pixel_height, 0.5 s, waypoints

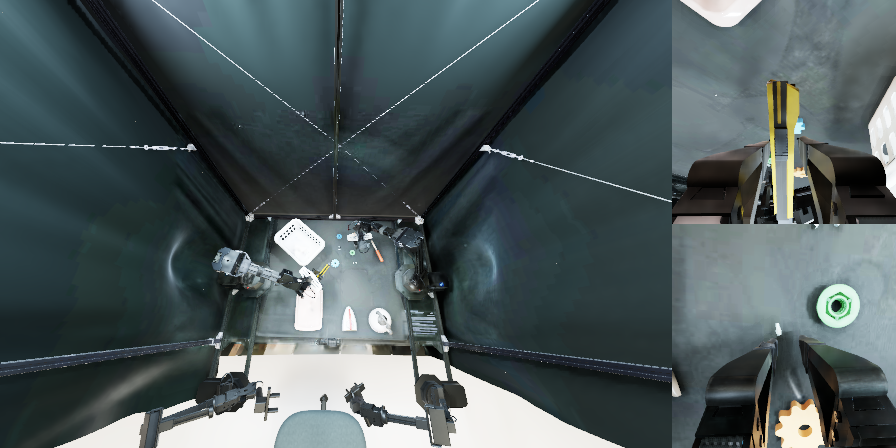R 164 1234 454, 2 94 -35, -99 -2 -11, 16. L -68 1152 260, 41 82 40, -70 0 71, 20. Camera 1259, 1 89 45, 100 -2 0

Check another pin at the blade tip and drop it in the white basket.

R360251006488500495501 L321274107500500500480
